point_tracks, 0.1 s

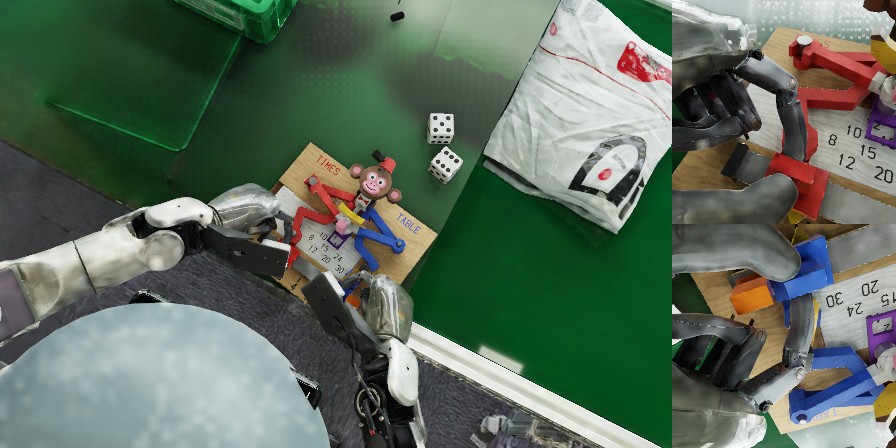R 6 104 1115, -59 -14 80, 52 -82 24, 9, tips 89 106 103, 39 129 129, 15 103 70, -4 109 76, -20 104 68. L -85 37 1134, 46 57 68, -61 76 -22, 9, tips 90 -113 94, 40 -130 128, 15 -102 70, -3 -112 70, -17 -107 70. Camera 1157, 0 -27 -96
0: (389.6, 307.9, 1.020)
1: (335.2, 298.1, 1.112)
2: (344.8, 282.5, 1.119)
3: (0.089, 0.106, 0.103)
4: (0.039, 0.129, 0.129)
5: (0.015, 0.103, 0.070)
6: (-0.004, 0.109, 0.076)
7: (-0.020, 0.104, 0.068)
10: (241.5, 202.8, 1.052)
11: (277.5, 253.9, 1.131)
12: (288.8, 240.0, 1.137)
13: (0.090, -0.113, 0.094)
14: (0.040, -0.130, 0.128)
15: (0.015, -0.102, 0.070)
16: (-0.003, -0.112, 0.070)
17: (-0.017, -0.107, 0.070)

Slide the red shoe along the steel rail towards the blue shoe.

0: (389.6, 307.9, 1.020)
1: (336.6, 295.7, 1.113)
2: (343.2, 284.9, 1.118)
10: (245.2, 207.5, 1.051)
11: (282.6, 256.8, 1.129)
12: (290.5, 247.2, 1.134)
